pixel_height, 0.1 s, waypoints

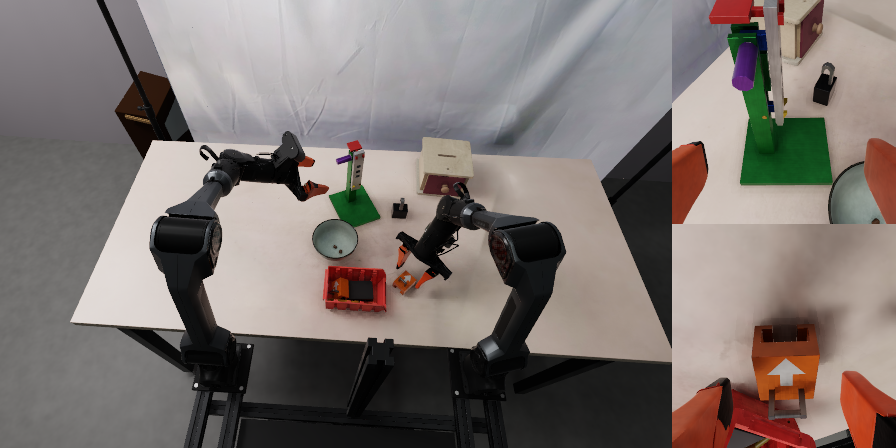R 217 892 427, -31 90 -30, 68 0 -73, 63. L -37 729 619, 80 50 33, 38 -1 -93, 90. Camera 943, 2 84 54, 100 -2 0

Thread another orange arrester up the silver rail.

R407278031501500499501 L316176214501500499499
